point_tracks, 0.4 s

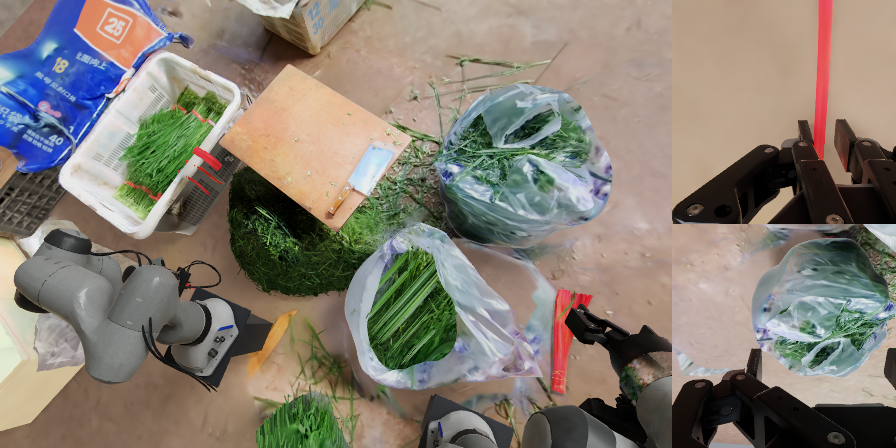R 444 154 571, 33 -21 92, -91 -32 26, 88. L -657 265 1541, 17 26 95, -38 91 -18, 22. Camera 1444, -17 -26 -95
0: (645.4, 360.8, 0.460)
1: (648.0, 332.3, 0.557)
2: (574.0, 306.6, 0.585)
10: (168.7, 281.7, 1.427)
11: (183.5, 289.1, 1.537)
12: (187.9, 280.0, 1.545)

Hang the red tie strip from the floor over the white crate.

10: (169.7, 282.0, 1.434)
11: (184.4, 289.4, 1.544)
12: (188.8, 280.5, 1.552)
